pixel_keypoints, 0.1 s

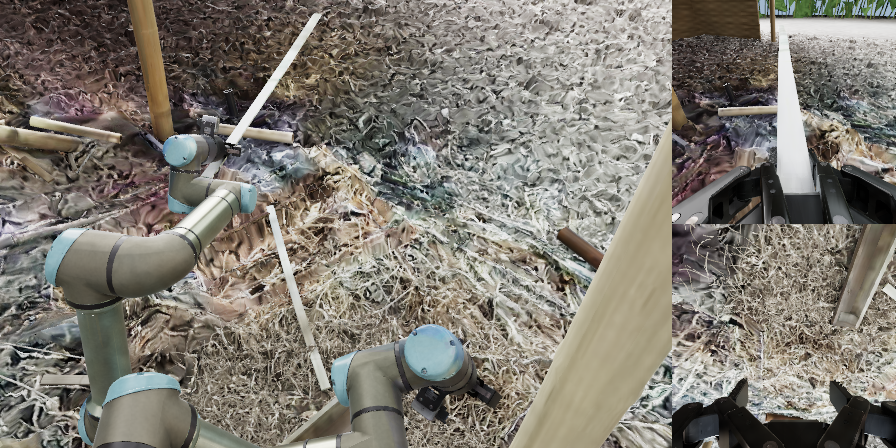R 239 292 1058, 34 37 86, -75 -45 49, 88. L -309 -226 1672, 24 -16 96, 96 20 -21, 33. Camera 1352, 0 -73 -69

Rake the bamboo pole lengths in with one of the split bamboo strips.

R617720500 L379386503399384505392382501
